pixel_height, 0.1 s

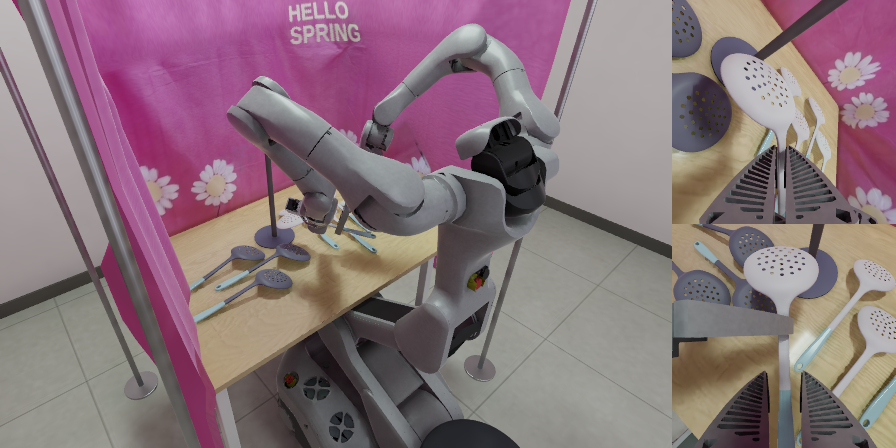R 13 783 1130, -30 95 1, 16 4 99, 43. L -56 767 1136, -3 64 76, 31 -72 62, 10. Camera 897, 0 57 83, 100 0 0

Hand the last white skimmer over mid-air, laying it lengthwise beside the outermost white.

R339226114501499500501 L319221130500500500490
